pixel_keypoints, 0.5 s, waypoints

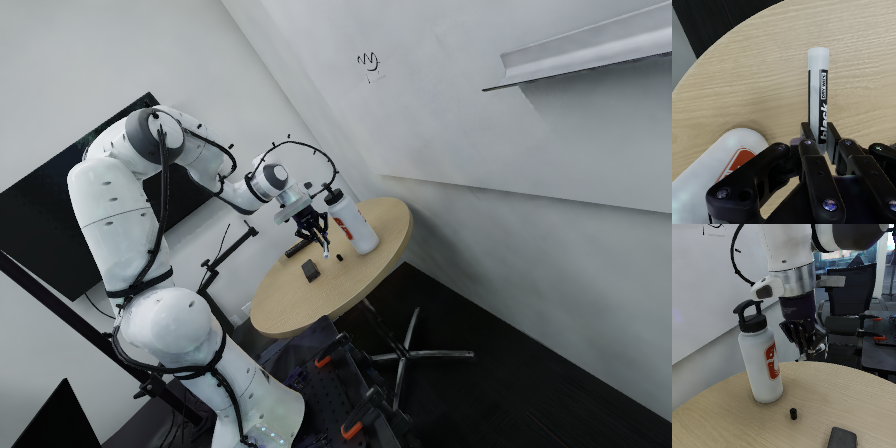R -38 62 1136, 57 80 20, -82 52 25, 16. Camera 546, -56 -76 -34

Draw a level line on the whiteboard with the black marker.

R451418359478460400472463403
